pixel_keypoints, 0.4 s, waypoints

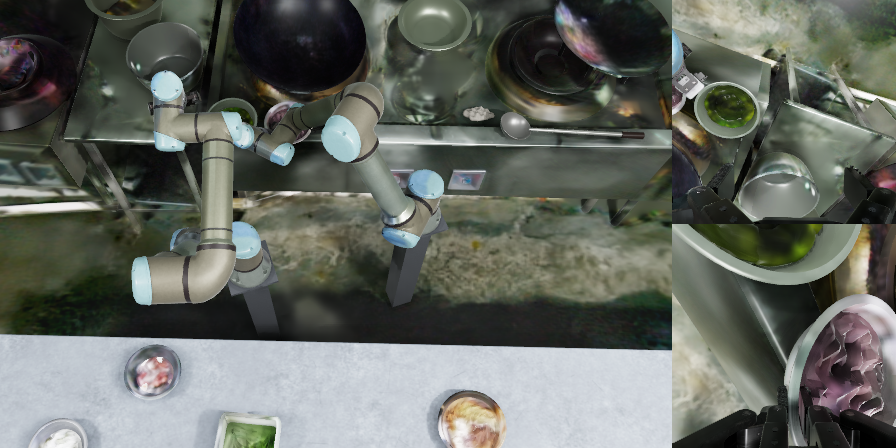R -215 -308 2268, 26 -10 96, 45 -87 -21, 12. L -477 -348 1848, -18 -1 98, -94 29 -17, 87. Camera 1920, 0 -46 -89

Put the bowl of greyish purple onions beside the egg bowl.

R430376502441380502443373503 L338316500323335500360319500
